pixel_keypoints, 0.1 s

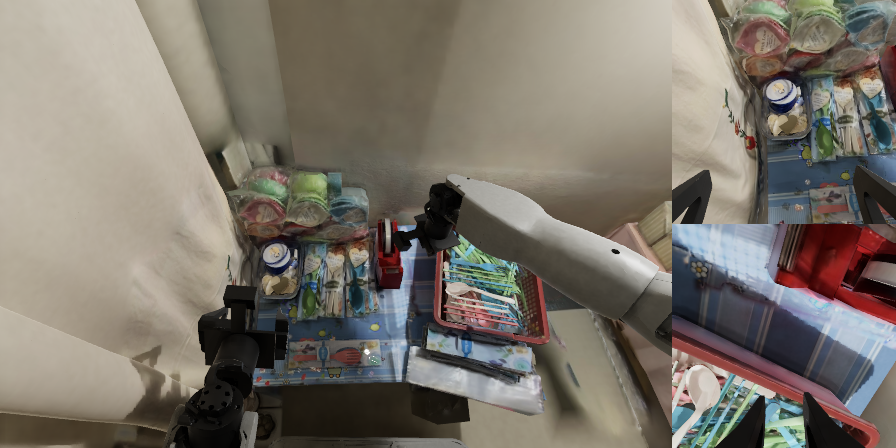R 233 63 835, 2 57 82, -32 -78 54, 23. L -145 155 576, -3 -35 94, 99 9 7, 88. Base. Camera 889, -2 -56 -83

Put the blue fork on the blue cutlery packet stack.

R612495501604548499596523504 L400710500 B500500500
